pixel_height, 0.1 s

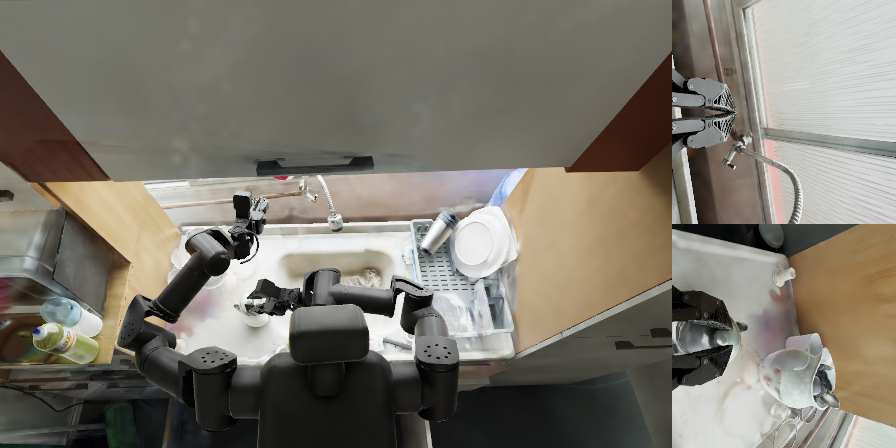R -276 1316 424, -77 61 18, 23 -1 97, 20. L -235 1140 721, 10 47 88, 99 -1 -10, 0. Camera 1561, 1 88 48, 100 -1 0

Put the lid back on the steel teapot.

R250303240501500506488 L261200421
